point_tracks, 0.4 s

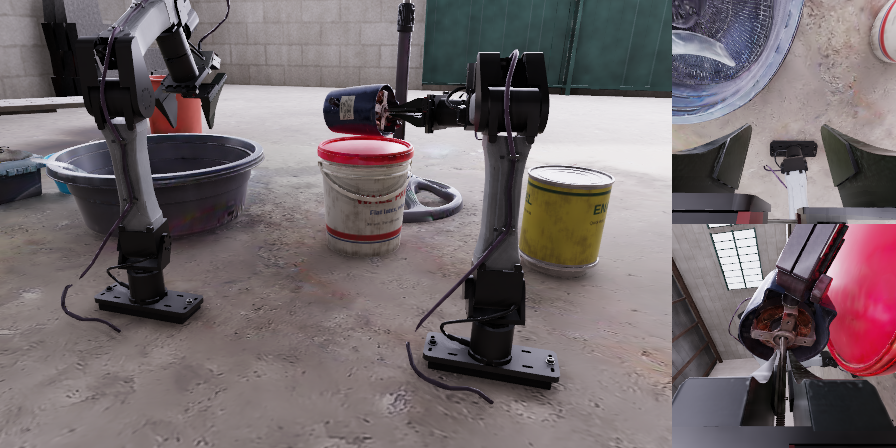R 132 -246 1098, -82 -16 55, -2 97 26, 8. L -317 -227 1109, 13 68 72, 96 9 -26, 87. Camera 486, 0 -94 -35
0: (448.2, 113.3, 1.032)
1: (396.7, 104.4, 1.094)
2: (396.1, 117.5, 1.101)
10: (172.4, 71.8, 1.023)
11: (214.1, 121.7, 1.095)
12: (170.9, 120.1, 1.123)

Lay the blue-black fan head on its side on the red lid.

0: (448.1, 124.4, 1.046)
1: (397.7, 114.6, 1.109)
2: (397.2, 123.7, 1.115)
